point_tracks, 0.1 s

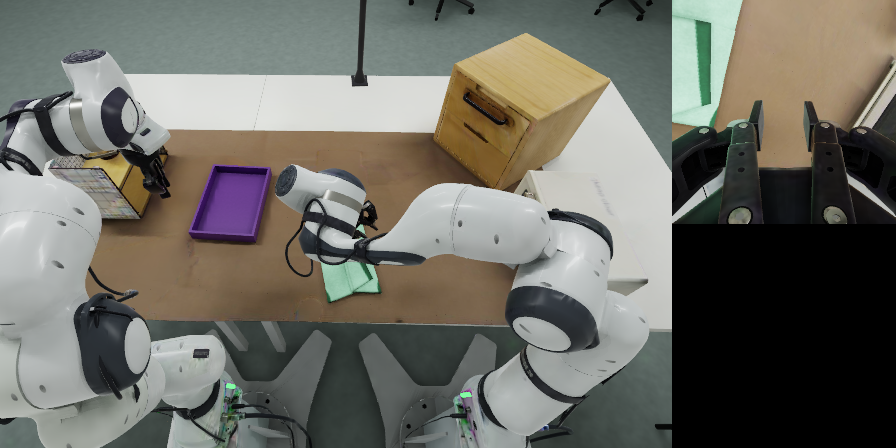R 90 20 988, 56 30 78, 67 -71 -21, 34. L -425 -87 895, 2 58 81, 29 77 -56, 34. Camera 1008, -1 -56 -83
0: (345.3, 217.7, 0.895)
1: (362.1, 238.1, 0.994)
2: (375.6, 224.3, 0.982)
10: (142.4, 152.8, 0.798)
11: (164.6, 196.7, 0.880)
12: (164.0, 181.1, 0.911)

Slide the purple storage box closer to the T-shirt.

0: (362.9, 209.6, 0.875)
1: (376.1, 231.9, 0.975)
2: (390.5, 218.2, 0.966)
10: (147.0, 156.6, 0.811)
11: (168.0, 198.8, 0.896)
12: (168.2, 182.8, 0.925)
